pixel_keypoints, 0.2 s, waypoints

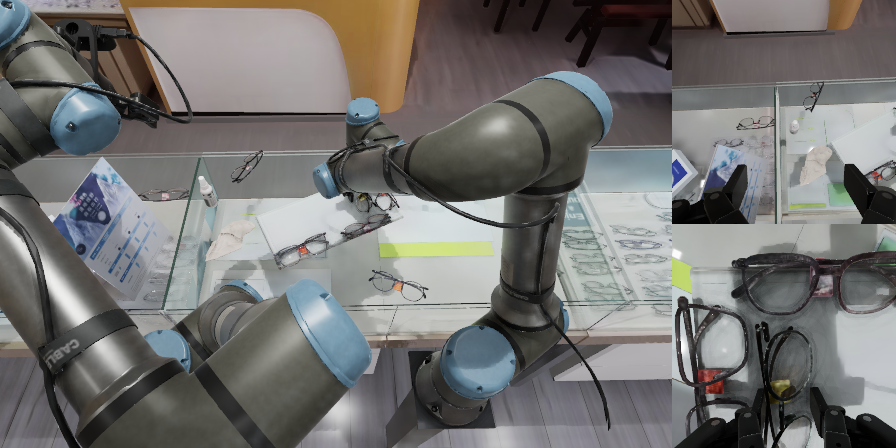R 64 -85 1154, 1 57 82, -90 37 -25, 44. L -380 -186 732, 0 10 100, 100 1 0, 88. Camera 916, 0 -57 -82

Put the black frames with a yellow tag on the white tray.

R523415502525455497518460506
